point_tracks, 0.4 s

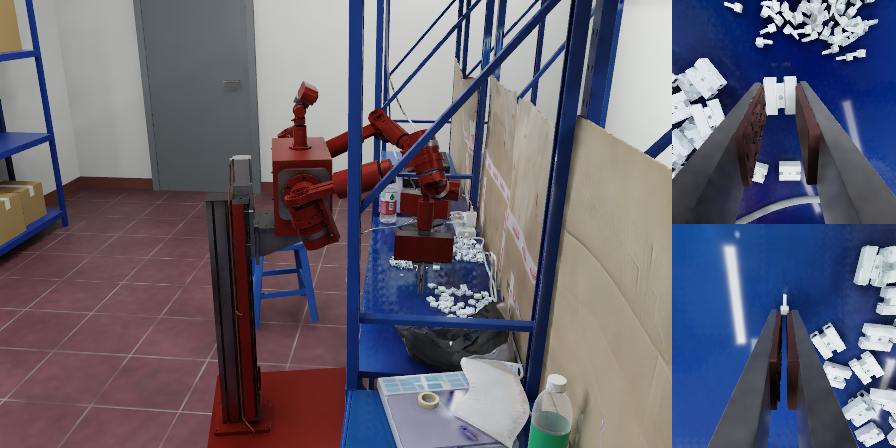R 245 187 1745, -1 94 35, 99 5 -11, 2. L 297 58 2048, -1 94 33, -91 -15 39, 16. Base. Camera 804, 0 -94 -34
0: (423.1, 250.2, 1.704)
1: (416.6, 288.1, 1.746)
2: (424.3, 288.6, 1.744)
10: (425.1, 207.6, 2.008)
11: (418.0, 240.3, 2.055)
12: (428.3, 242.0, 2.041)
base: (0.000, 0.000, 0.000)

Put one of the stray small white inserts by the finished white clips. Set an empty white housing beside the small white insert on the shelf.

0: (422.4, 252.1, 1.708)
1: (416.4, 289.9, 1.751)
2: (423.3, 290.3, 1.749)
10: (423.1, 210.1, 1.976)
11: (418.8, 246.1, 1.991)
12: (424.9, 246.3, 1.990)
base: (0.000, 0.000, -0.001)
